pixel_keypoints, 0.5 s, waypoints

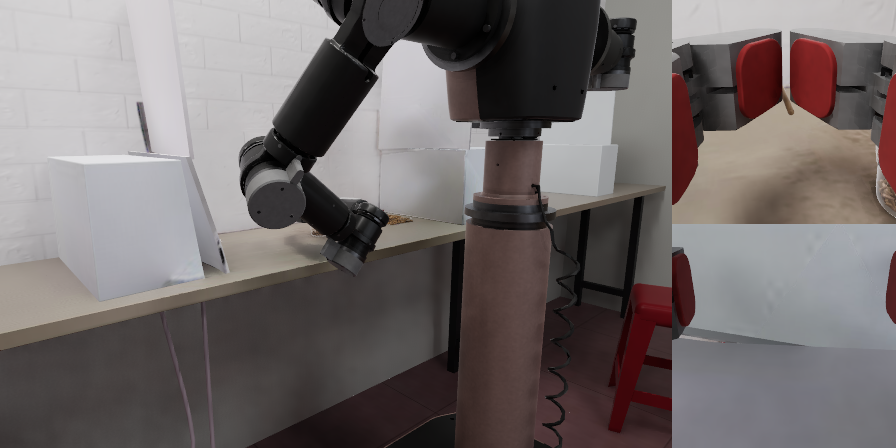R 387 -326 1418, -20 89 41, 61 44 -66, 106. L -121 -48 1186, -45 -8 89, 89 -6 45, 7. Camera 258, 0 -98 -19

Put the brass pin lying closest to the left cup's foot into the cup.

R636287500 L478465502464463501457463504
